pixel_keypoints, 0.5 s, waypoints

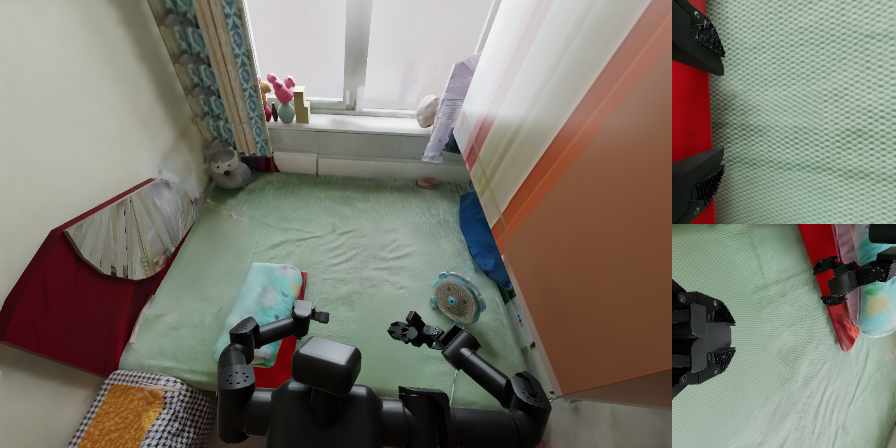R 252 477 1223, -60 15 79, 56 -63 54, 0. L -182 538 1406, -15 64 75, -10 75 -66, 82. Camera 1429, 1 -65 -76

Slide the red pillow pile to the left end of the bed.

R577663501554659500556654500 L450634509446662509451633509
